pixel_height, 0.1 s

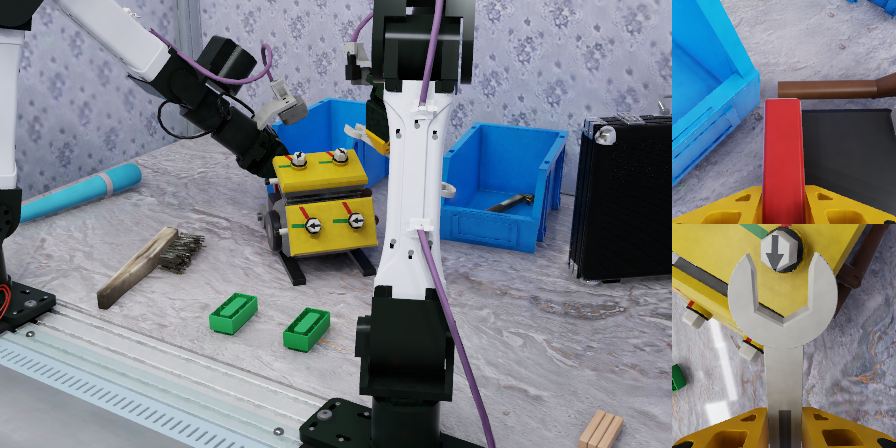R 64 330 1039, -31 95 10, 69 15 71, 14. L -73 427 1215, 73 65 20, 27 0 -96, 16. Camera 513, 0 39 92, 100 1 0

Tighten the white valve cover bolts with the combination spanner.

R381143184498505505486 L291171086500500500484
